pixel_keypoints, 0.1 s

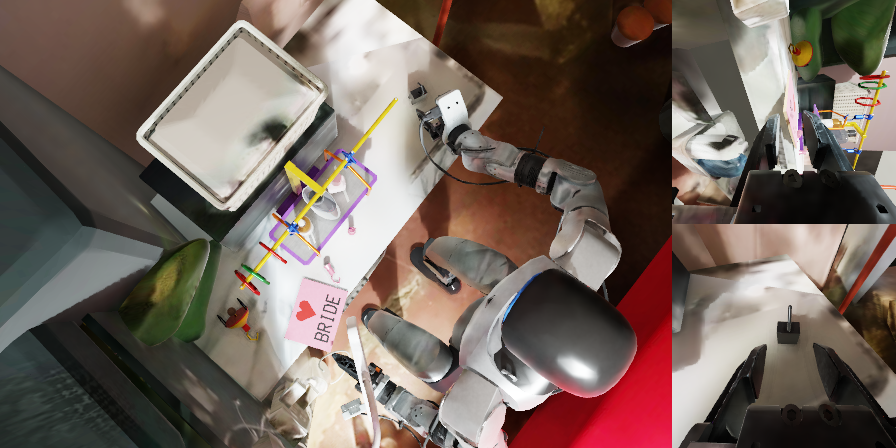R 199 -250 1164, -43 -67 61, 87 -49 7, 50. L 3 273 1132, -81 -54 21, -2 -34 -94, 23. Camera 1170, 0 -14 -99

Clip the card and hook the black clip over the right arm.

R625372500578336500608311500 L553748510504695507505695503
